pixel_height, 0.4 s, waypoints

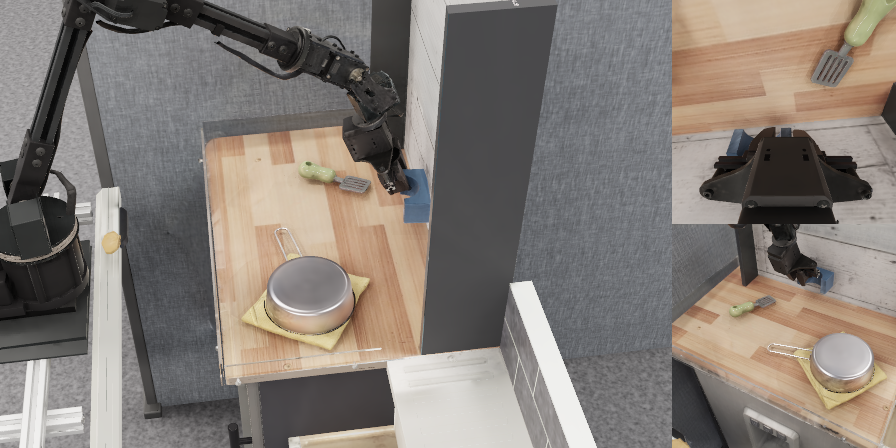R 69 784 916, 37 93 -1, 1 1 100, 16. Camera 837, 0 68 73, 100 0 0

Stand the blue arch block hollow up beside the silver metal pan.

R387190048532544530493
